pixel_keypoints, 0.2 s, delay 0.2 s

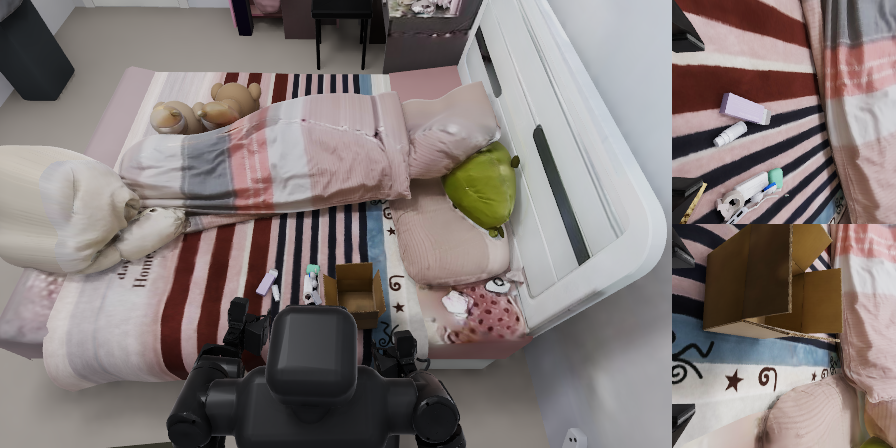R 174 367 1229, -16 -38 91, 98 -13 11, 105. L -280 283 1289, 10 -38 92, 99 14 -5, 105. Camera 1360, 1 -55 -83

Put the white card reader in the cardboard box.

L415651511443628507416613511
